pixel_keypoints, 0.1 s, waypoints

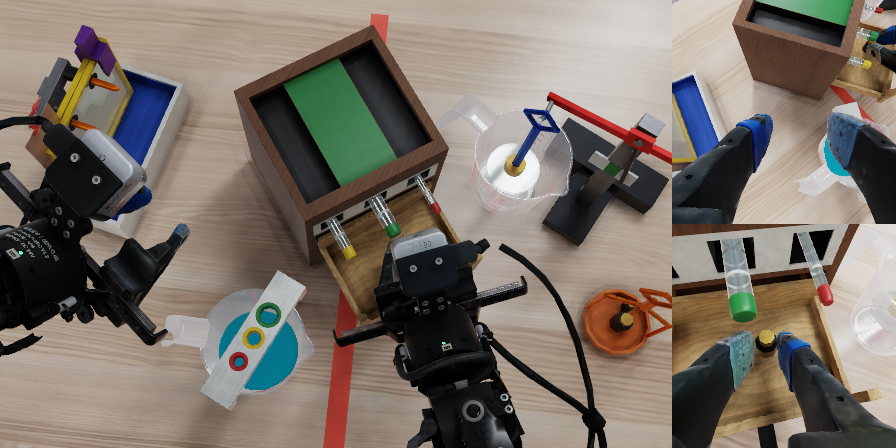R 64 19 751, -19 -66 73, 96 -28 0, 14. L -130 -6 616, 53 -30 79, 70 68 -21, 35. Camera 818, 0 -29 -96

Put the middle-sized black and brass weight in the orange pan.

R634735445583575452604566452 L196569499354527499302446500
